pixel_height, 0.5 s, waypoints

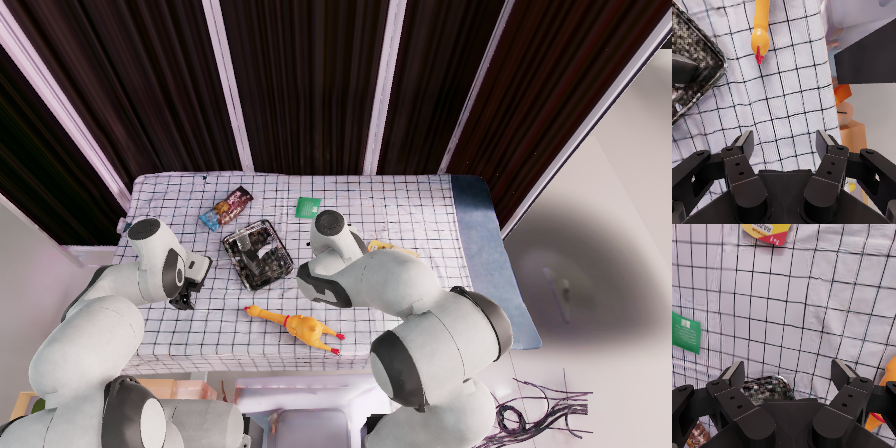R -9 1065 577, -5 97 25, 17 26 -95, 85. L -370 1047 441, 7 100 -4, -19 -2 -98, 62. Camera 1237, 2 84 55, 100 -3 0

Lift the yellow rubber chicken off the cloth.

R383256206471534550500 L268308117500514490501
